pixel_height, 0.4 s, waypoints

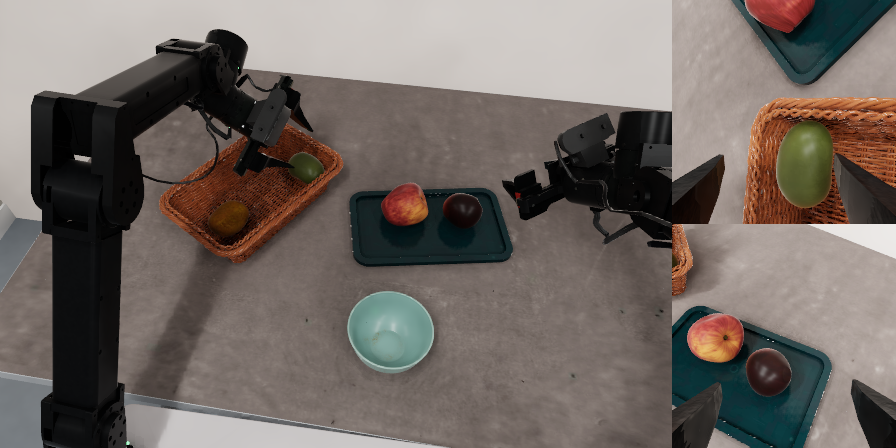R 279 540 526, -39 59 71, 88 1 47, 77. L -66 597 651, 65 74 17, -47 57 -67, 64. Camera 722, 0 78 63, 100 0 0

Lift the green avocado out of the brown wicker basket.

R531176183500500500501 L277153095502513500499
